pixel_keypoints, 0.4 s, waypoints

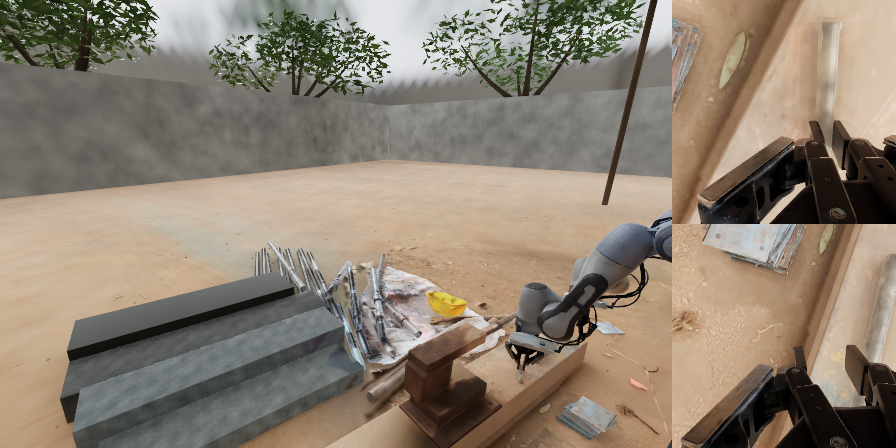R 955 472 1269, -32 93 -16, -81 -18 56, 36. L 716 551 1214, 0 96 27, -88 -13 46, 14. Camera 981, 0 -96 -28

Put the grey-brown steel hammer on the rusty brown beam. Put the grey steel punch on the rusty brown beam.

R758646469762693451749686436 L686671500674707504691714496
